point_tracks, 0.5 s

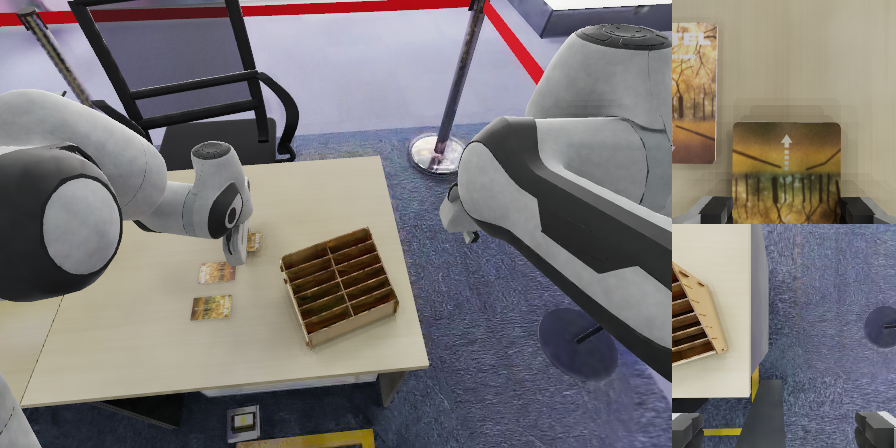R 245 12 518, 3 59 80, 100 -9 3, 78. L -226 40 862, 0 62 78, -9 -78 62, 53. Camera 739, -1 -59 -81
0: (537.7, 174.9, 0.421)
1: (469.8, 235.4, 0.516)
2: (535.1, 229.3, 0.519)
10: (232.4, 208.1, 0.768)
11: (244.8, 228.4, 0.885)
12: (242.7, 252.5, 0.840)

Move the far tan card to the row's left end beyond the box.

10: (234.2, 205.9, 0.779)
11: (247.0, 225.4, 0.896)
12: (245.4, 248.2, 0.855)
